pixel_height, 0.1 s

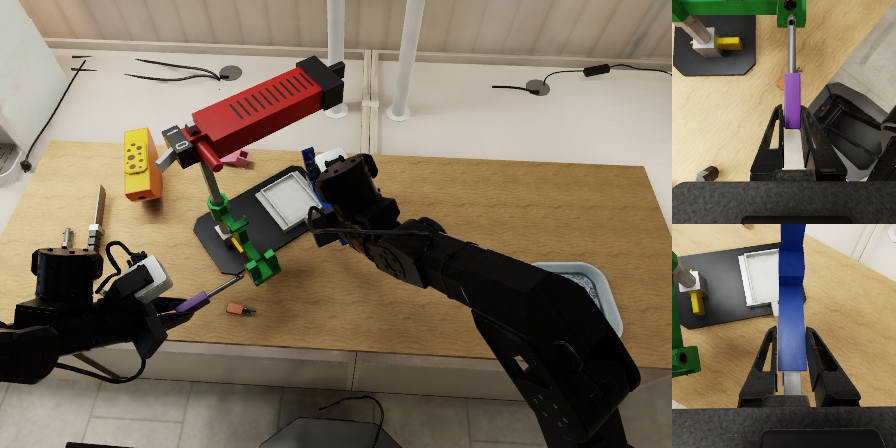R -4 594 398, -29 67 68, 91 -4 42, 24. L -223 625 241, 55 72 43, 59 3 -81, 14. Camera 774, 0 85 53, 100 0 0

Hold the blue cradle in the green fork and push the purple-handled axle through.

R310212196506494504490 L184310149500500500486
